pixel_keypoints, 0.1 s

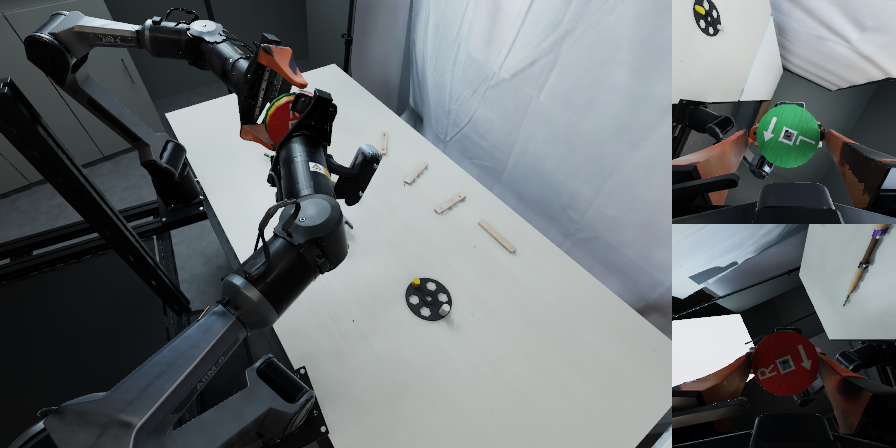R -57 -140 480, -17 -69 70, -39 70 60, 82. L -76 -164 498, 66 67 -35, 38 -70 -61, 98. Camera 688, 1 -61 -79

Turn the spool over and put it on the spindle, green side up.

R470430500468329527455382476 L409280496467282493443391498
